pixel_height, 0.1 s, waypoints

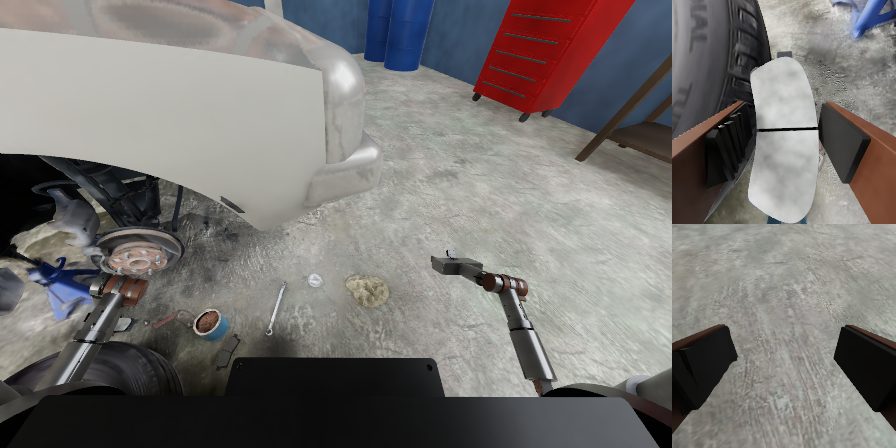R 453 782 503, -1 69 72, 100 2 0, 72. L -731 759 232, -50 86 -9, -17 0 98, 49. Base. Head 0 48. Camera 969, 0 74 67, 100 -1 0

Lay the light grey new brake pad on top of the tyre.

R442259187 L088340223499502500455 B500500501
